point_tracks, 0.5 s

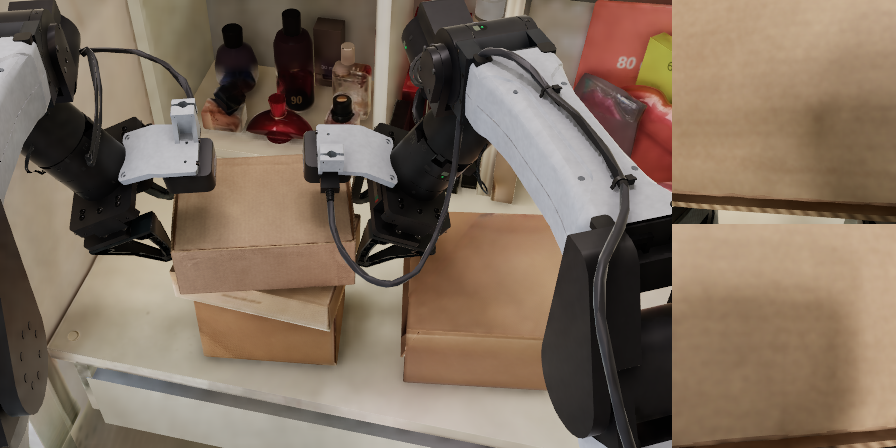R 27 1 795, -48 52 70, -7 -82 56, 71. L -162 -4 783, 45 46 76, 7 84 -54, 68. Camera 734, -1 -69 -73
0: (434.7, 153.4, 0.711)
1: (368.3, 265.5, 0.770)
2: (360.2, 188.0, 0.821)
10: (78.1, 152.9, 0.691)
11: (163.2, 258.9, 0.759)
12: (167.2, 182.1, 0.807)

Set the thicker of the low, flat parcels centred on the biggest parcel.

0: (477.2, 117.9, 0.646)
1: (390.6, 240.2, 0.699)
2: (375.9, 157.1, 0.747)
10: (148.2, 107.6, 0.645)
11: (241.7, 221.9, 0.708)
12: (242.8, 141.9, 0.755)
